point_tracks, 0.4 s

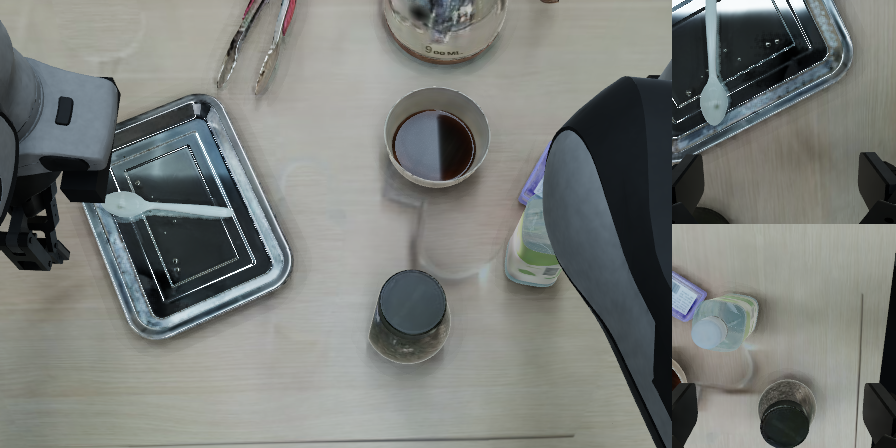R 222 -3 626, 0 35 94, 0 94 -35, 85. L -243 -15 747, 0 35 94, -4 94 -35, 80. Camera 893, 0 -34 -94
0: (697.5, 150.0, 0.513)
1: (624.0, 155.9, 0.644)
2: (641.6, 287.2, 0.607)
10: (14.9, 149.6, 0.634)
11: (54.7, 260.6, 0.730)
12: (72.0, 156.5, 0.764)

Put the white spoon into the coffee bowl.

10: (83.9, 138.8, 0.712)
11: (112.1, 240.7, 0.807)
12: (126.5, 147.1, 0.842)
